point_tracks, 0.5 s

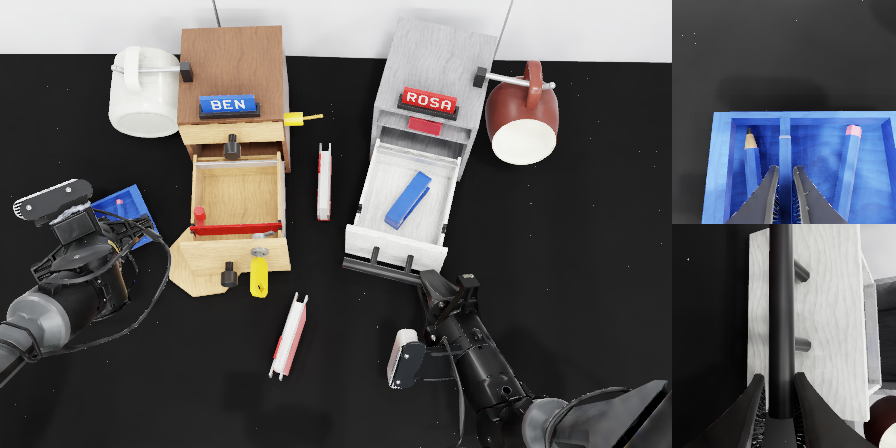R 114 74 877, -31 -63 71, 12 -77 -62, 13. L -309 11 905, -31 -22 93, 88 -43 19, 6. Camera 884, 0 -40 -92
0: (472.4, 357.8, 0.791)
1: (425.9, 293.3, 0.887)
2: (431.4, 274.1, 0.867)
10: (92.9, 257.3, 0.794)
11: (103.7, 228.4, 0.908)
12: (84.5, 237.1, 0.903)

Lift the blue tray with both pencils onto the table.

0: (472.3, 357.8, 0.791)
1: (427.0, 289.6, 0.883)
2: (430.3, 277.9, 0.871)
10: (96.0, 258.6, 0.803)
11: (104.2, 230.6, 0.916)
12: (89.5, 237.3, 0.912)
